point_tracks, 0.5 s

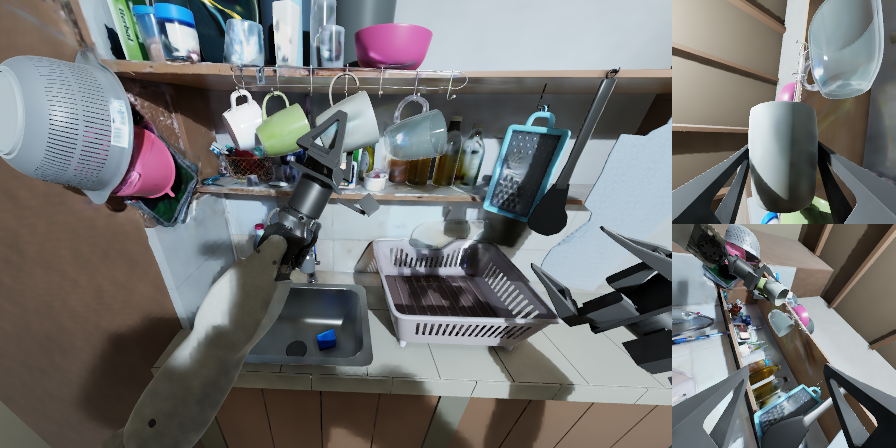R 327 42 329, -68 -69 23, 44 -64 -62, 89. L 13 -147 374, 46 -88 -4, 17 5 98, 74. Base. Camera 742, 1 -90 -44
0: (657.2, 322.6, 0.301)
1: (533.3, 274.4, 0.363)
2: (617.9, 229.5, 0.295)
10: (309.3, 198.6, 0.378)
11: (347.9, 142.5, 0.420)
12: (339.7, 116.1, 0.327)
base: (0.000, 0.000, 0.000)

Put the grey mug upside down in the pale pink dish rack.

0: (657.1, 322.7, 0.301)
1: (533.3, 274.3, 0.363)
2: (617.9, 229.5, 0.295)
10: (311.3, 210.2, 0.370)
11: (353.5, 150.0, 0.391)
12: (350.9, 137.0, 0.338)
